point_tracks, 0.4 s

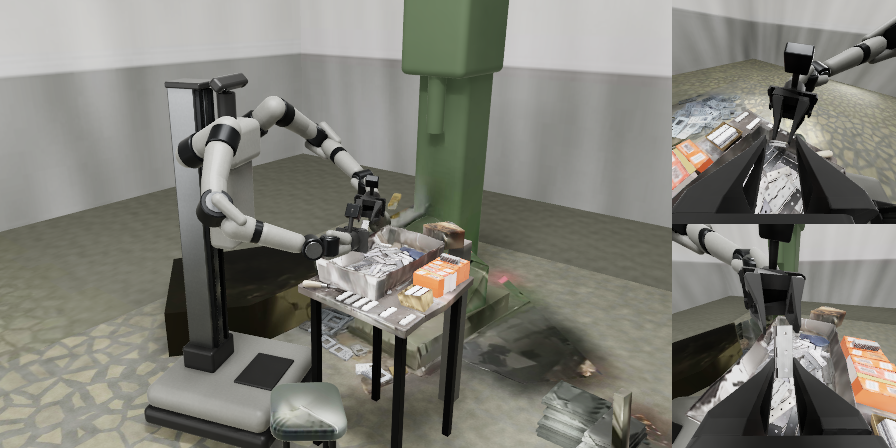R 80 33 1837, 38 -17 91, 92 14 -36, 22. L 92 -14 1859, -21 55 -81, -98 -16 15, 36. Camera 832, 0 -94 -34
0: (347.5, 242.2, 1.728)
1: (355.4, 233.5, 1.844)
2: (368.1, 235.5, 1.829)
10: (371.5, 199.9, 1.956)
11: (356.5, 218.3, 1.863)
12: (374.1, 221.1, 1.855)

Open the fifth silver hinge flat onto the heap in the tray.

0: (347.6, 242.0, 1.727)
1: (356.6, 233.5, 1.842)
2: (367.1, 235.1, 1.829)
10: (371.3, 200.9, 1.949)
11: (362.0, 220.2, 1.853)
12: (368.3, 221.2, 1.850)
